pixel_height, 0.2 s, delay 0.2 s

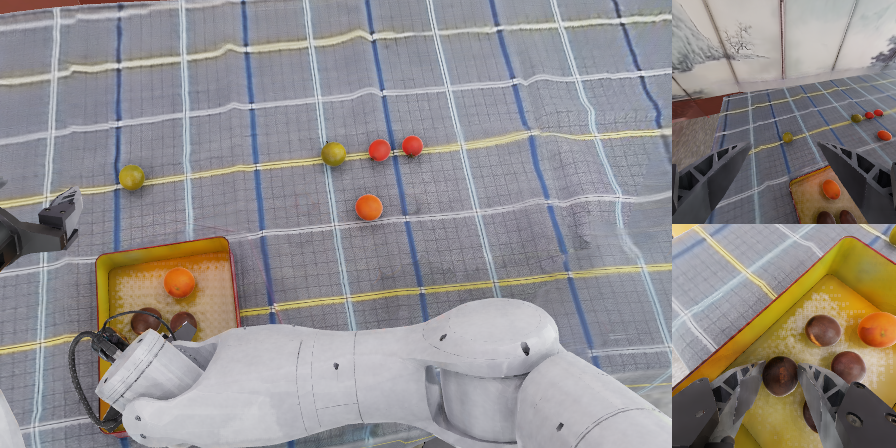R -246 879 172, -33 91 26, 61 0 79, 40. L -332 663 331, 11 59 80, 99 1 -14, 79. Camera 901, 0 92 40, 100 0 0

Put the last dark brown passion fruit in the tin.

R148373020500500500498
